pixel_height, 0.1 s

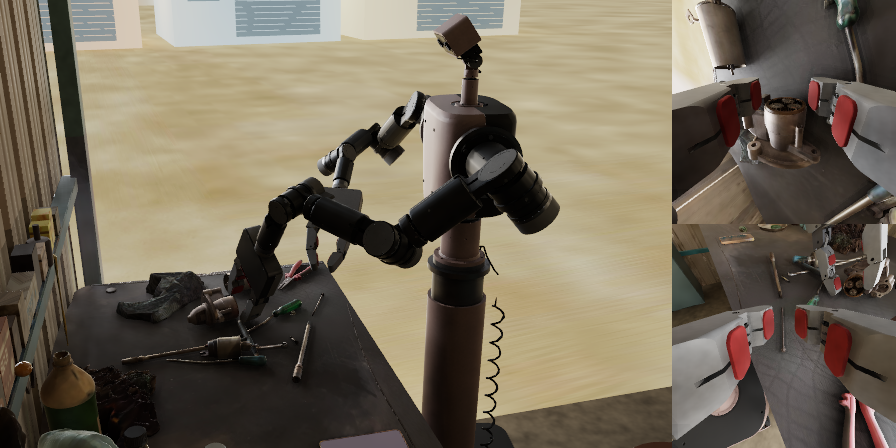R -38 765 1759, -18 55 -81, -98 0 22, 33. L -245 819 1641, -31 79 53, 40 61 -68, 67. Base. Camera 856, 0 34 94, 100 0 0

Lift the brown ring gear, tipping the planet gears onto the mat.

R322267091500500500498 L240305036500500500499 B500500500
